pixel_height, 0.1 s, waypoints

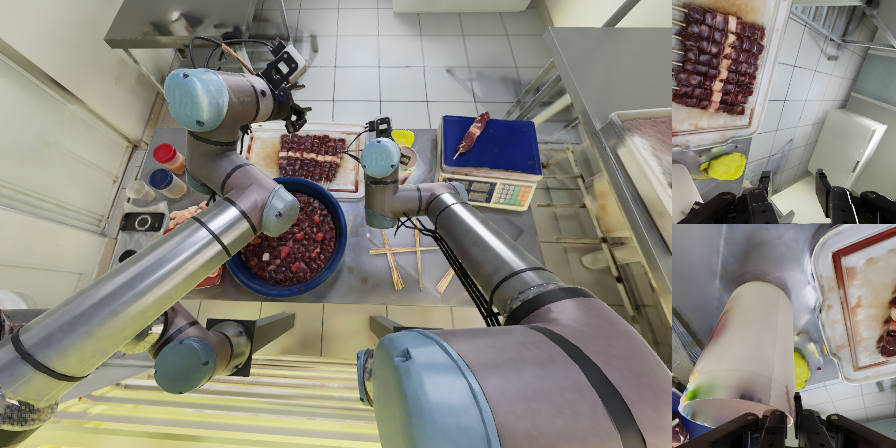R 163 639 440, 27 77 58, -90 -1 43, 8. L -88 444 459, 37 64 67, -23 -64 74, 44. Camera 812, -2 95 30, 100 2 0

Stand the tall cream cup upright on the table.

R389154168509504495492 L303099368500501500499
